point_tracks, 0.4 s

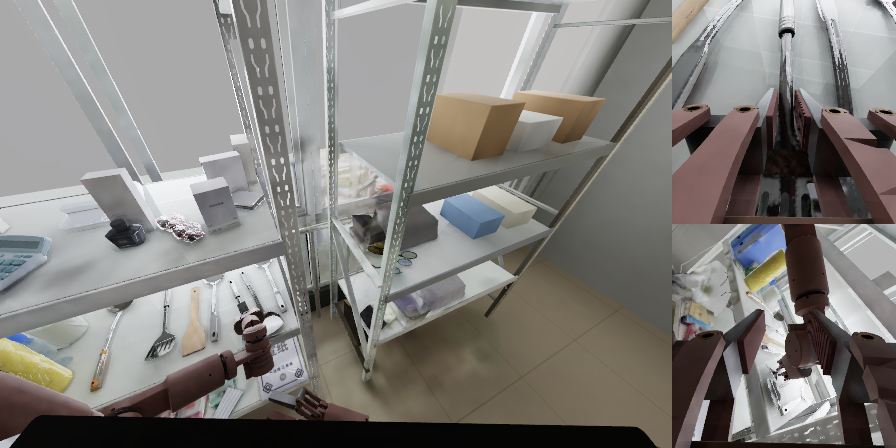R -125 379 470, -96 -15 25, 13 -99 -10, 37. L -340 335 848, -43 20 88, 81 -35 47, 14. Base. Camera 811, 0 -79 -61
0: (330.6, 428.5, 0.440)
1: (274.0, 419.3, 0.472)
2: (276.8, 394.5, 0.467)
10: (247.9, 318.7, 0.743)
11: (249.6, 311.0, 0.856)
12: (240.5, 315.9, 0.840)
base: (0.000, 0.000, 0.000)

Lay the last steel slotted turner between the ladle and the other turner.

0: (330.6, 428.4, 0.440)
1: (274.0, 419.5, 0.473)
2: (276.9, 394.0, 0.467)
10: (245.4, 314.3, 0.729)
11: (245.4, 308.0, 0.839)
12: (240.0, 310.8, 0.829)
base: (0.000, 0.000, 0.001)
